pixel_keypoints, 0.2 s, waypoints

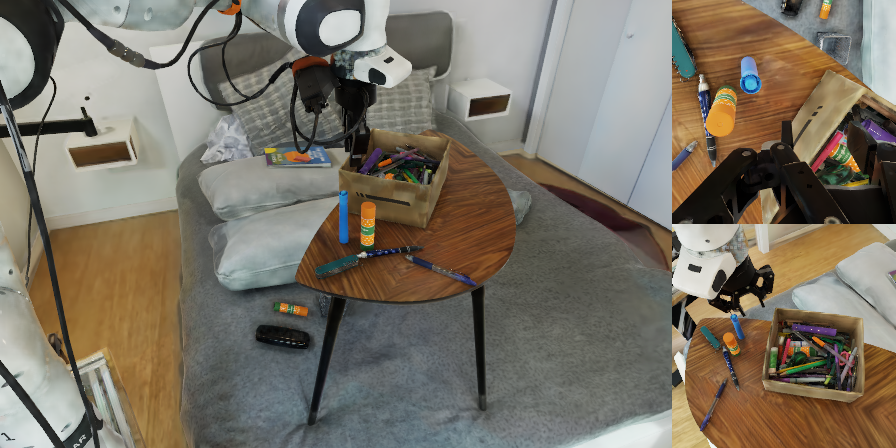R 32 -135 846, -1 72 69, -17 -69 71, 42. Camera 557, -2 -81 -58

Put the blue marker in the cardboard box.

R528319491514416489514392487
